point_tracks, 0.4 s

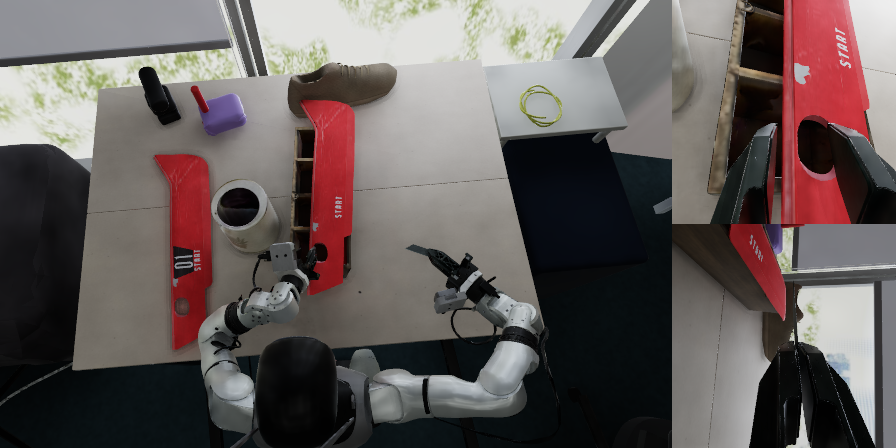R 200 61 870, -67 -59 45, -9 -53 -84, 2. L -67 62 949, 23 -59 77, 93 -11 -36, 30. Camera 1059, -1 -34 -94
0: (479.4, 291.8, 0.816)
1: (431.4, 255.9, 0.879)
2: (432.5, 251.0, 0.861)
10: (289.8, 288.6, 0.857)
11: (316.7, 250.2, 0.940)
12: (296.8, 252.1, 0.959)

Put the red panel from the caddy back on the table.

0: (479.3, 291.6, 0.816)
1: (431.4, 255.6, 0.878)
2: (432.4, 251.0, 0.861)
10: (290.8, 288.2, 0.863)
11: (317.6, 250.6, 0.948)
12: (298.3, 252.3, 0.965)
